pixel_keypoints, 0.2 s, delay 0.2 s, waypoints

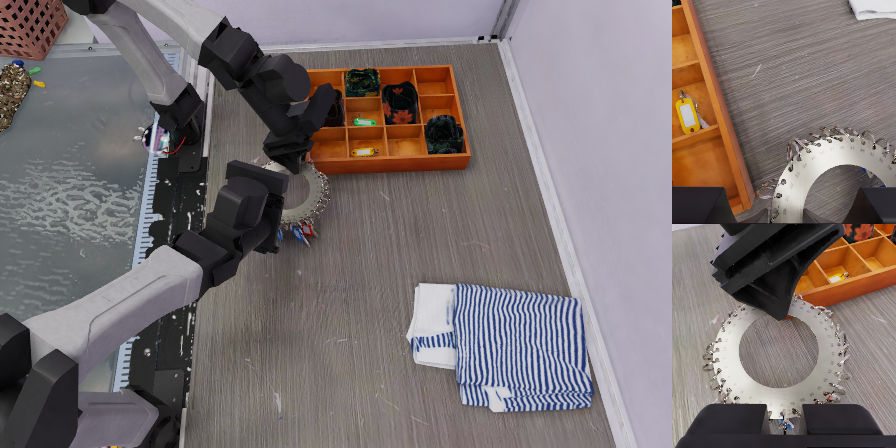R -117 10 834, 25 -33 91, 95 29 -16, 1. L -77 -119 898, 51 60 62, -32 80 -51, 27. Camera 832, 0 -45 -89

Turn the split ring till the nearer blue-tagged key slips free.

R407562510434488477443492478 L425342501460415510463404495
